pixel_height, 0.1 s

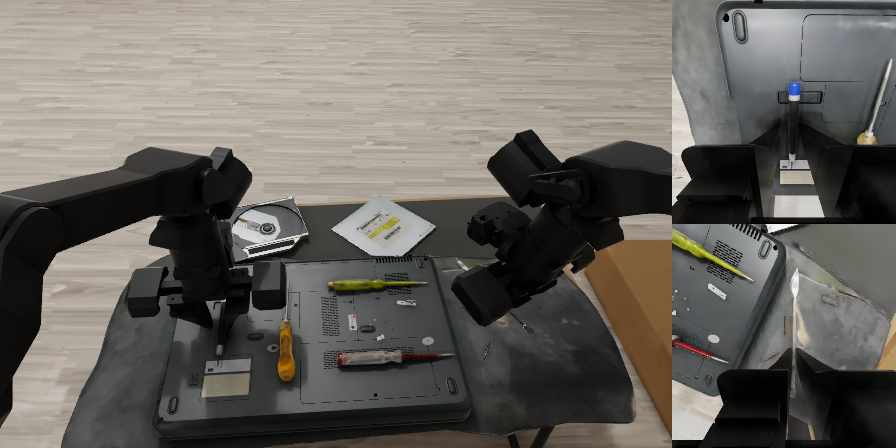R 221 508 383, -11 98 17, 86 1 52, 3. L -155 529 360, 0 100 2, 100 0 7, 22. Camera 583, 0 70 72, 100 0 0

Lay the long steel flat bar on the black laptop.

R492299077500502499497 L218317067500500500499
